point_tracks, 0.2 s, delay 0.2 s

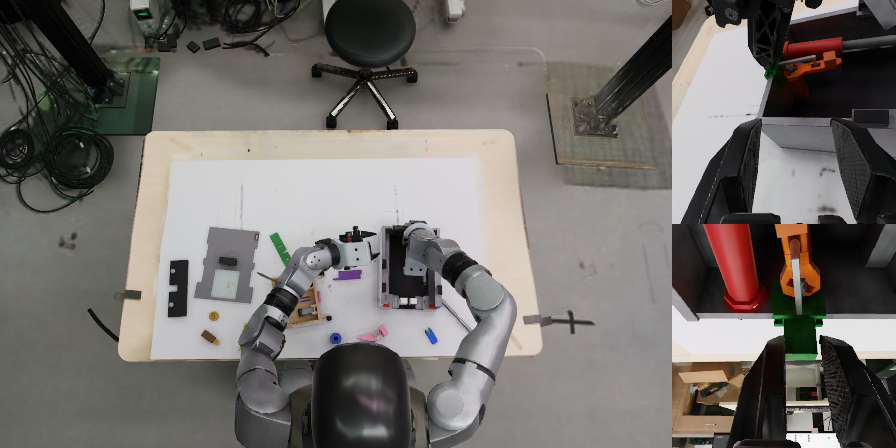R 177 7 1079, 1 -23 97, -100 -4 0, 18. L 88 47 1044, 82 -17 54, 16 99 7, 39. Camera 1115, 1 -31 -95
0: (421.5, 240.8, 0.962)
1: (420.8, 227.4, 1.079)
2: (404.5, 226.8, 1.079)
10: (330.6, 256.2, 0.980)
11: (377.2, 258.0, 1.046)
12: (373.2, 232.3, 1.042)

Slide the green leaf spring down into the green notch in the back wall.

0: (421.3, 241.5, 0.967)
1: (416.5, 228.4, 1.085)
2: (407.9, 228.1, 1.084)
10: (331.1, 256.1, 0.979)
11: (377.8, 258.1, 1.045)
12: (373.8, 232.0, 1.041)
